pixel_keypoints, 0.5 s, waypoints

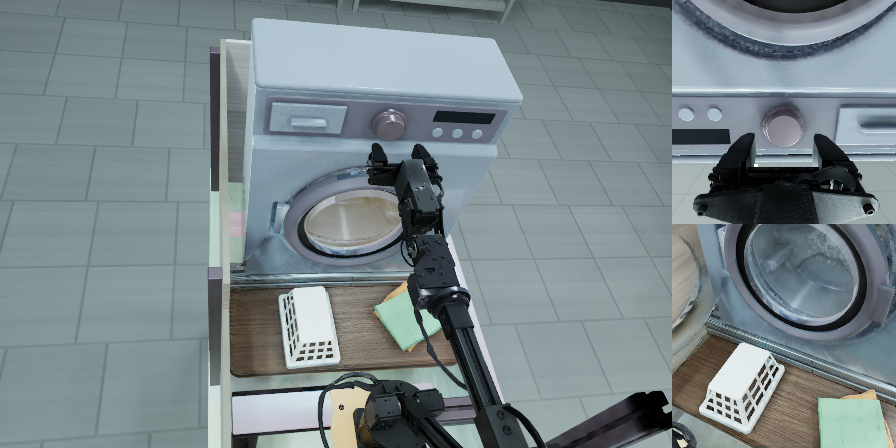R 82 -98 718, -17 -80 58, -97 3 -23, 49. Camera 915, 18 -59 -79

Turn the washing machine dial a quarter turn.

R581485503584381503533381501
